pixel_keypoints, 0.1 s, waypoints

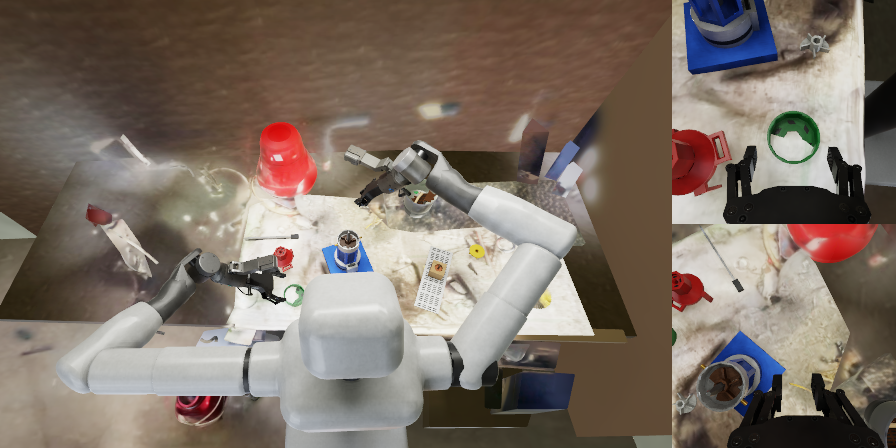R 74 -80 1074, -41 20 89, 50 -77 41, 29. L -167 198 1115, 71 31 63, 9 85 -52, 72. Camera 1135, -1 -52 -86

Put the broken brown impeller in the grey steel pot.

R540461488516488488524466491 L414582501447618498447572502
